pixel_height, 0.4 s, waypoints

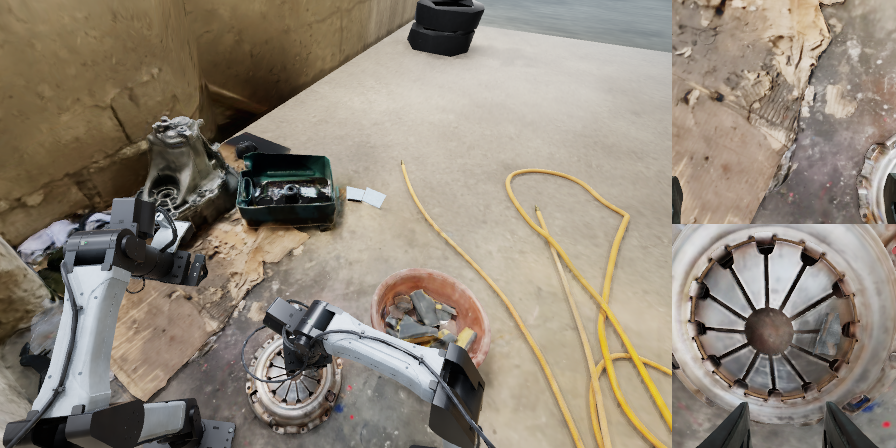R -55 745 244, -15 99 6, 97 14 21, 37. L -335 578 387, 5 89 45, 99 1 -12, 98. Camera 882, 2 73 68, 100 -3 0

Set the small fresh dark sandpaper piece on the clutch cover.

R306361155501504500502 L183270304
